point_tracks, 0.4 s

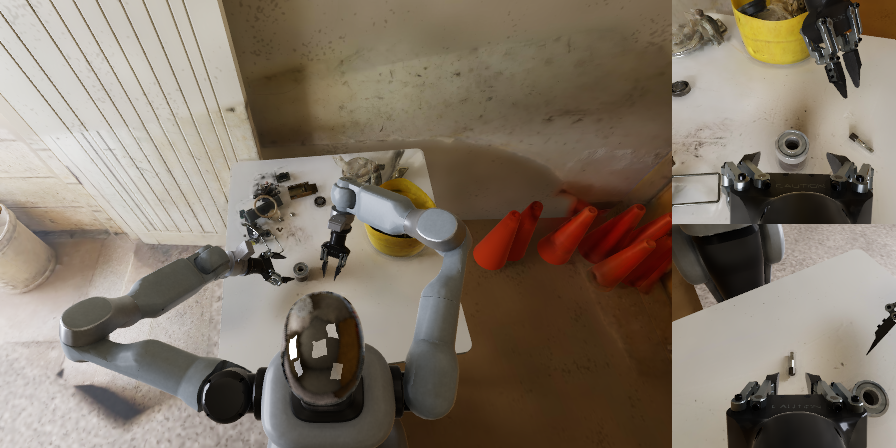R -21 172 1337, -19 89 42, -93 -30 22, 35. L -158 149 1377, 67 14 73, 39 77 -50, 85. Camera 1328, -2 -53 -84
0: (336.7, 244.7, 1.287)
1: (337.5, 279.4, 1.331)
2: (321.9, 273.8, 1.343)
10: (260.5, 266.1, 1.289)
11: (294.5, 281.5, 1.351)
12: (284.1, 255.6, 1.403)

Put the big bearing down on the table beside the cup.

0: (336.7, 244.6, 1.286)
1: (337.5, 279.3, 1.331)
2: (321.7, 273.6, 1.343)
10: (270.4, 266.7, 1.319)
11: (303.1, 281.9, 1.381)
12: (292.7, 256.5, 1.434)
